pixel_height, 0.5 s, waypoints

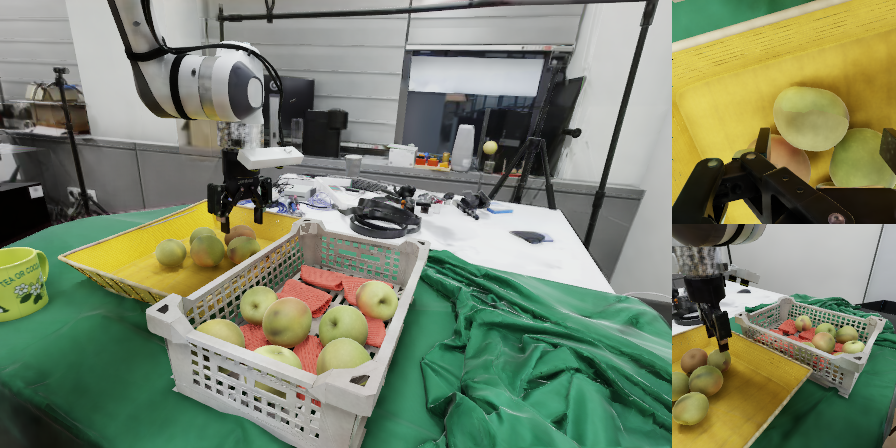R -186 255 656, -1 100 -1, -59 -2 -81, 82. Camera 357, 2 34 94, 100 -5 0

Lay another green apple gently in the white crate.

R244228098501503498501
